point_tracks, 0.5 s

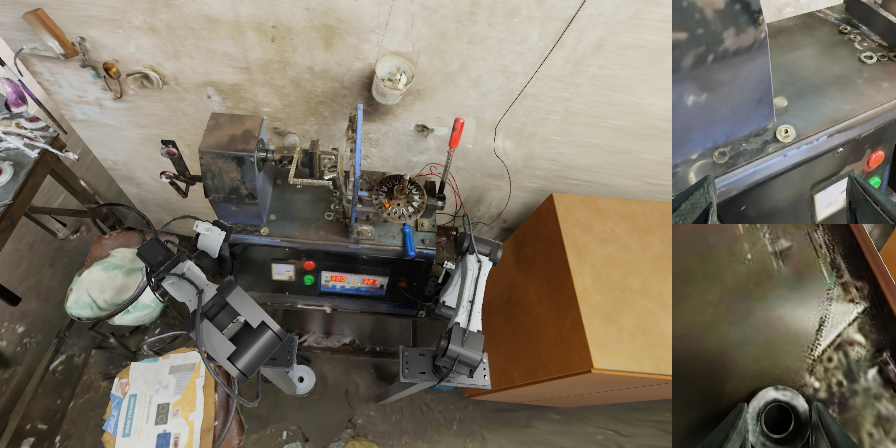R 374 204 1321, 22 -20 95, 94 32 -15, 32. L -253 42 912, 42 -44 79, 87 44 -21, 65. Camera 1266, 2 -48 -88
0: (443.2, 294.4, 1.207)
1: (434.2, 278.9, 1.325)
2: (448.6, 283.9, 1.317)
10: (197.9, 267.2, 0.817)
11: (247.0, 249.1, 0.903)
12: (218.9, 233.4, 0.921)

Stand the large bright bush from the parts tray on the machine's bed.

0: (447.0, 291.5, 1.155)
1: (437.7, 276.8, 1.274)
2: (451.2, 281.4, 1.267)
10: (199.2, 268.6, 0.819)
11: (248.5, 250.3, 0.904)
12: (220.7, 235.0, 0.924)
